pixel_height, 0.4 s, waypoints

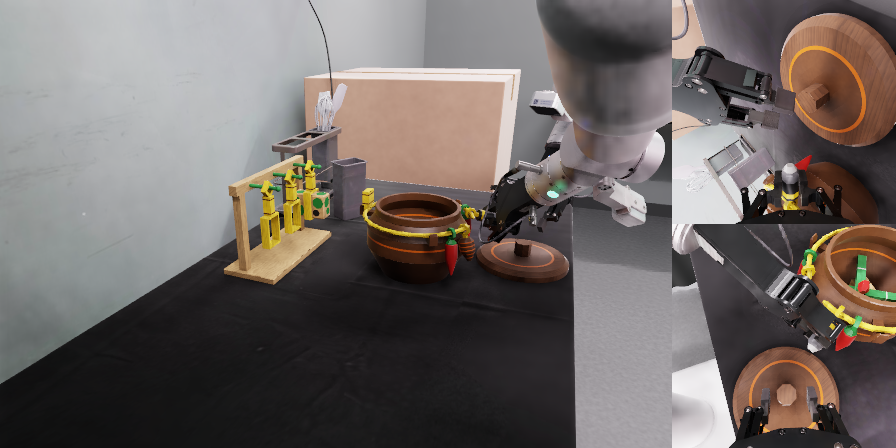R 317 288 744, -50 70 -51, -71 -1 70, 39. L 244 272 716, -21 60 77, -16 76 -63, 17. Camera 364, -1 37 93, 100 2 0

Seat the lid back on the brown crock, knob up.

R526238044500500500501 L495214099500500500512
